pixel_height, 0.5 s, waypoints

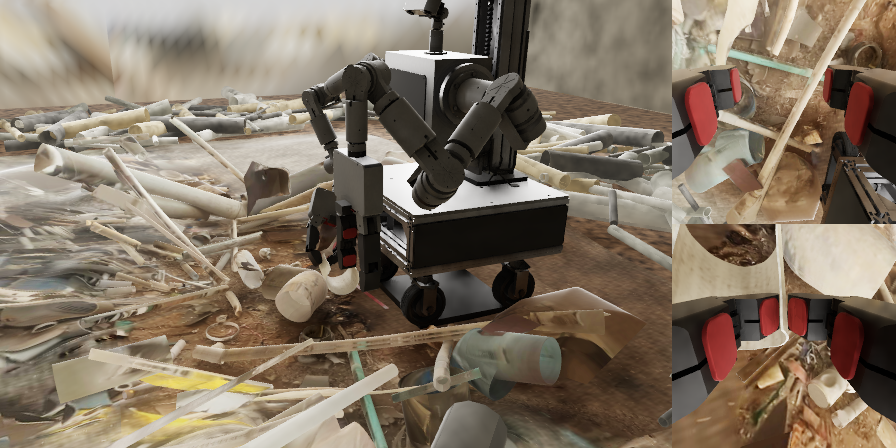R -52 877 1967, -20 70 -69, -92 -37 -12, 3. L 52 596 1292, 2 100 2, -33 -1 95, 106. Camera 946, 0 34 94, 100 0 0

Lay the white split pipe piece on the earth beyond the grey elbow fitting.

R323266069500500500497 L359274349
